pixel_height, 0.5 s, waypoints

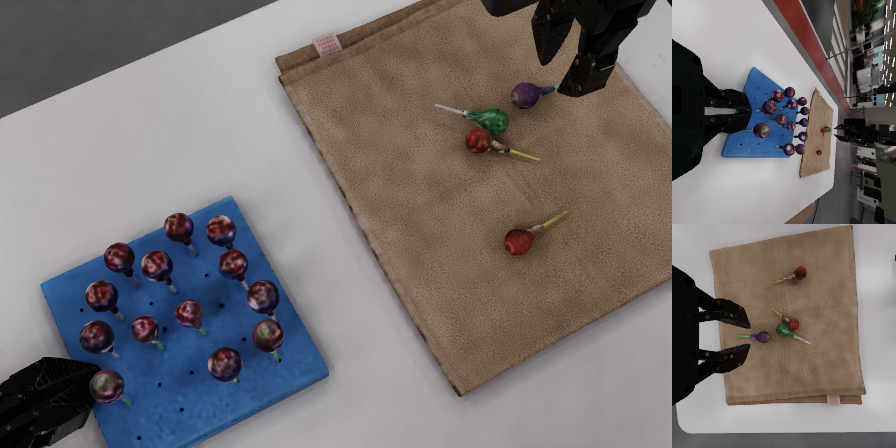R 220 692 475, -2 100 1, -39 -2 92, 32. L -215 718 176, 52 62 59, 73 3 -68, 0. Camera 745, 0 91 41, 100 0 0

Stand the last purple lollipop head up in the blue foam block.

R534070071505499499501 L090392011496499501500
